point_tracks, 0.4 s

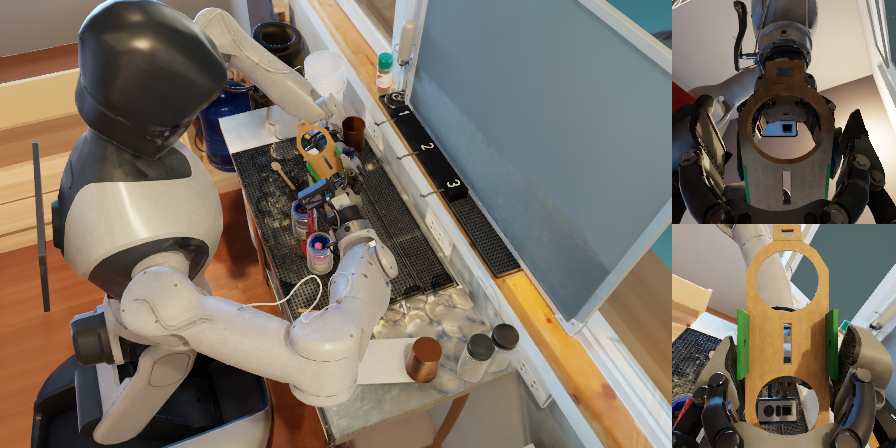R -18 -125 1140, -35 -88 32, 85 -44 -28, 82. L 12 -83 1177, 19 77 -61, 85 -44 -29, 96. Camera 1082, 0 -62 -78
0: (347.4, 214.9, 1.102)
1: (307.8, 177.0, 1.155)
2: (348.1, 154.8, 1.126)
10: (331.5, 149.6, 1.250)
11: (364.3, 174.4, 1.161)
12: (319.6, 198.4, 1.194)

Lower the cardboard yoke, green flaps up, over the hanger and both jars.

0: (345.9, 217.7, 1.089)
1: (314.5, 177.7, 1.146)
2: (339.2, 164.1, 1.133)
10: (329.8, 141.8, 1.267)
11: (362.3, 165.4, 1.177)
12: (317.8, 189.8, 1.210)
